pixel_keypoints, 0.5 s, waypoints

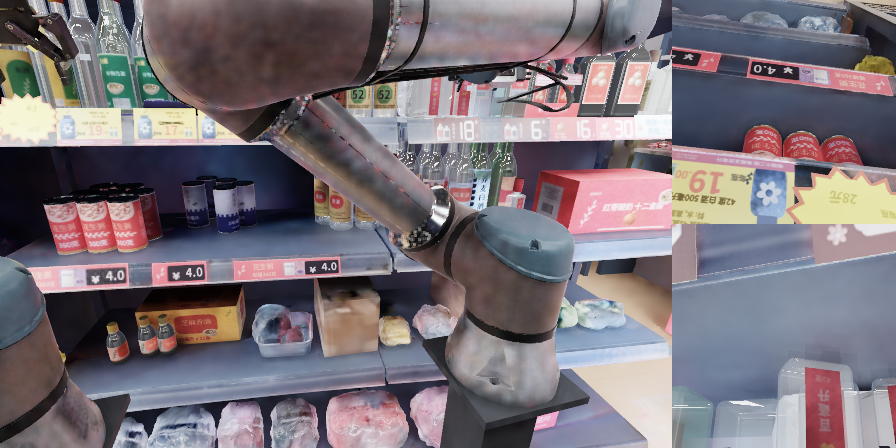R 314 -312 751, 12 14 98, -99 -4 13, 72. L -496 -232 551, -13 70 70, -96 7 -26, 88. Camera 30, 0 -94 -33

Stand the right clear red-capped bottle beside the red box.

R644260565647304557610304554
